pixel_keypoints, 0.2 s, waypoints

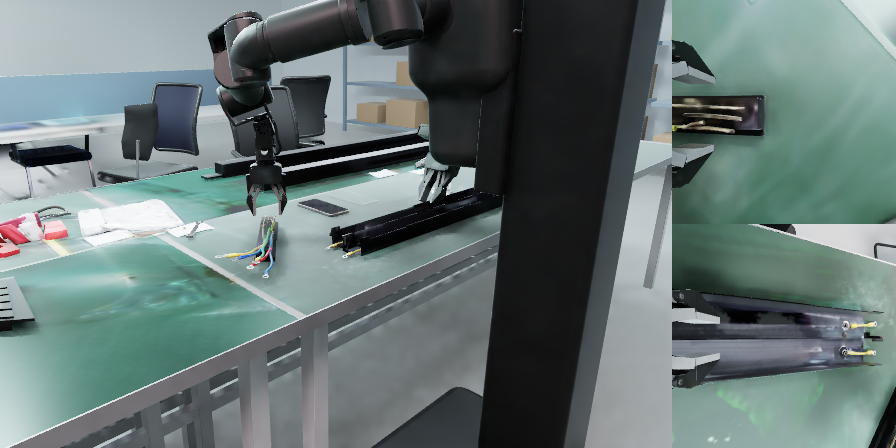R 249 -69 1429, -37 93 -5, -68 -23 70, 30. L -175 -33 1366, 0 97 23, 100 -2 7, 58. Camera 457, 0 -95 -32

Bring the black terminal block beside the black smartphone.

R608400500601464498584459502 L430415502449484502416485502
